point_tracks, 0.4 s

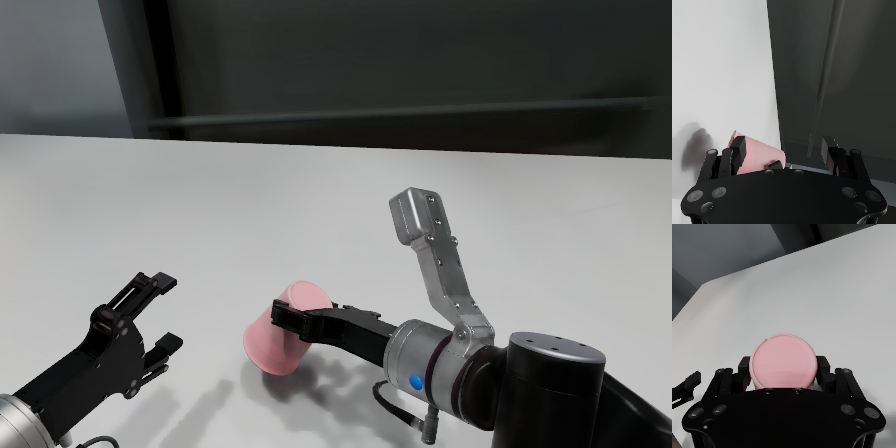R -29 87 539, -64 -13 75, 75 11 66, 55. L -155 83 486, 48 -44 76, 8 -84 -54, 66. Camera 562, 5 -71 -71
0: (394.3, 347.8, 0.449)
1: (276.3, 311.3, 0.514)
2: (335.2, 311.5, 0.564)
10: (45.5, 410.1, 0.395)
11: (159.3, 279.1, 0.463)
12: (167.9, 350.1, 0.509)

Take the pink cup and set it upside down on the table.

0: (381.1, 346.7, 0.451)
1: (281.3, 332.0, 0.533)
2: (324.4, 313.7, 0.563)
10: (45.8, 409.8, 0.395)
11: (159.5, 278.6, 0.463)
12: (168.2, 350.1, 0.509)
